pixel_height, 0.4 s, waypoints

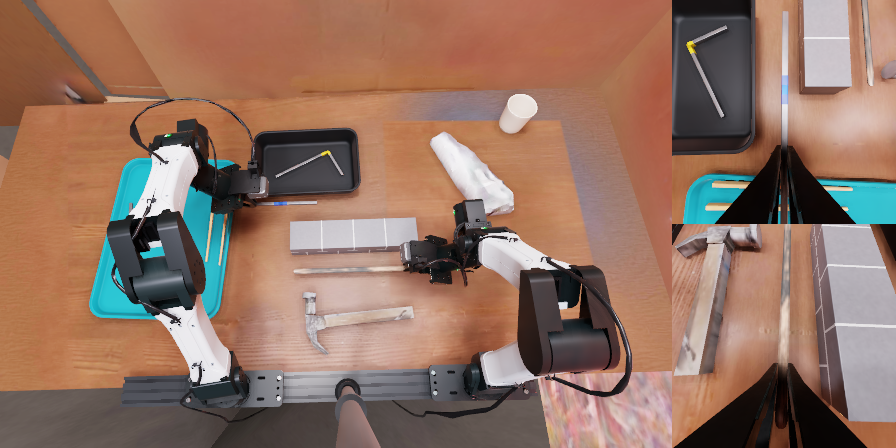R 156 876 223, -65 76 1, -3 -4 100, 11. L -206 817 361, 47 88 0, 2 -1 -100, 7. Camera 913, -1 94 35, 100 1 0

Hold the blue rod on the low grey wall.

R408274018495500497489 L252203095499500500493
